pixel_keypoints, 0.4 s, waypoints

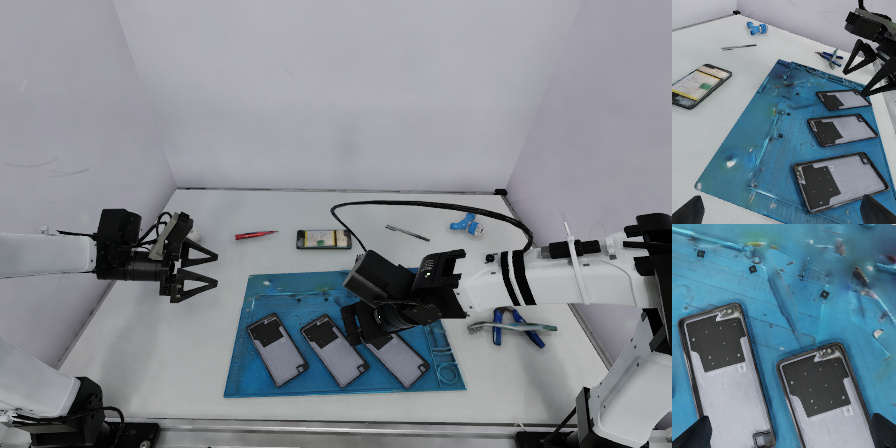R 67 189 649, -24 38 90, 93 -18 32, 94. L -256 94 680, 92 10 37, 29 44 -85, 94. Camera 656, 1 -76 -65

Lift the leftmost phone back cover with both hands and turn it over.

R502672454459703453513663463 L341588529384660485408594479
